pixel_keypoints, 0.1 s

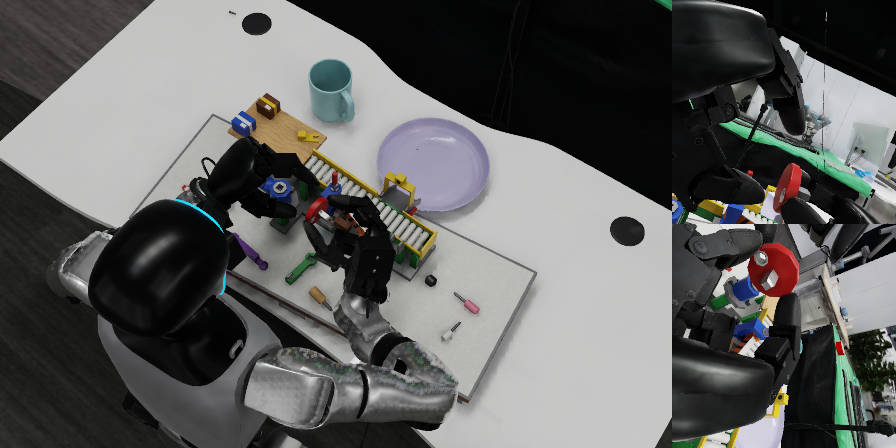R -16 -21 1342, -75 -66 4, 62 -68 38, 43, tips -12 51 133, -8 102 129, -48 45 62. L -48 -40 1322, 84 22 49, -51 63 59, 53, tips 4 -56 133, 3 -116 132, -40 -46 63. Camera 1383, 0 -50 -86

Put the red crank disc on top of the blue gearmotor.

R544560505482477501491463489t500501500i500500500 L390426500453484501480430499t500499500i500500500
